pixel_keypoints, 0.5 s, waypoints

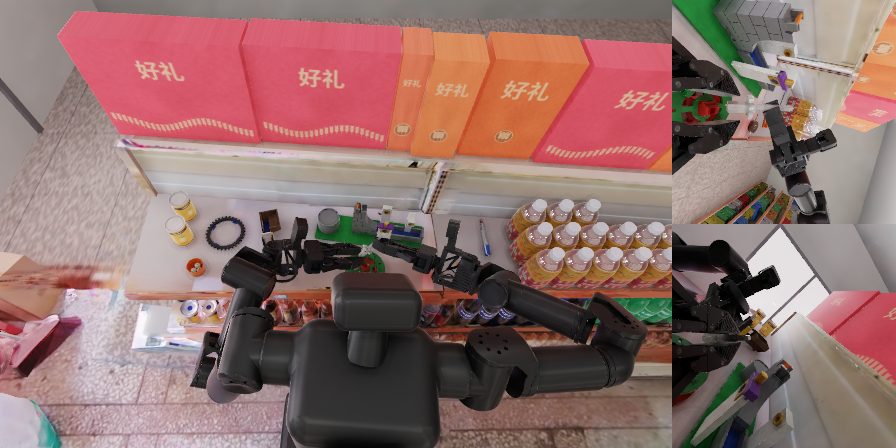R 119 54 1095, -91 -30 29, 36 -21 91, 10. L 64 91 1117, 96 0 28, 21 65 -73, 32. Camera 1088, 1 -53 -85

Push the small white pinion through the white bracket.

R583549500540530504543528496 L483547502523551511522542493
